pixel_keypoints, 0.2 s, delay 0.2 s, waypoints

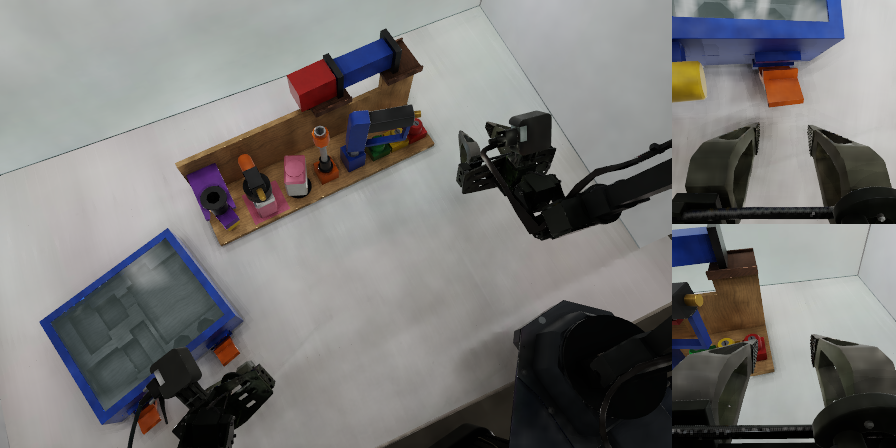R 235 -153 721, -26 -72 65, 96 -24 12, 43. L -154 240 684, 0 -15 99, 79 -60 -9, 42. Camera 763, -1 -35 -94

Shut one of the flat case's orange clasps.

R677435502622371501656358501 L389796508422711505394740506
